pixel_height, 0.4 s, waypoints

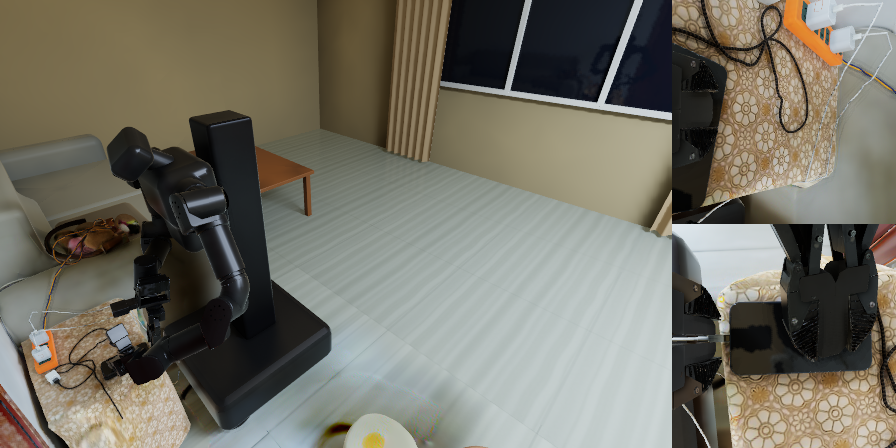R -663 1038 886, -19 97 -16, -63 1 78, 7. L -754 1031 817, -67 53 52, 62 3 78, 0. Camera 1065, 0 52 86, 100 0 0

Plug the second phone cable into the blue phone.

R151344027500500501493 L123360018499500495500
